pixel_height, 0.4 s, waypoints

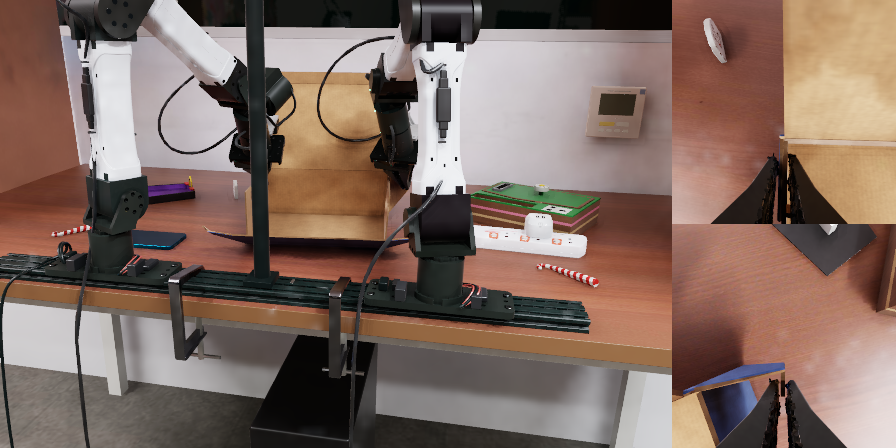R 143 283 1147, 23 87 44, 89 0 -47, 2. L -150 273 1173, 3 77 64, 100 2 -8, 5. Camera 367, 0 31 95, 100 -1 0

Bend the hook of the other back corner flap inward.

R405182085501512500498 L263175093500500500496
